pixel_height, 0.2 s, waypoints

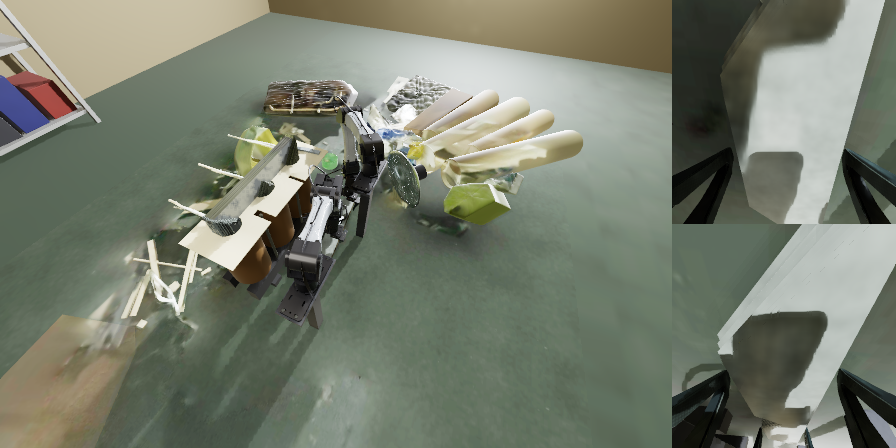R 54 1049 894, -15 97 -21, 94 8 -33, 98. L -23 1051 680, -7 100 4, 94 8 -32, 98. Camera 1076, 0 81 59, 100 0 0

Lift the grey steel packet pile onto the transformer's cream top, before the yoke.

R345207016499501502500 L331238013500499501501
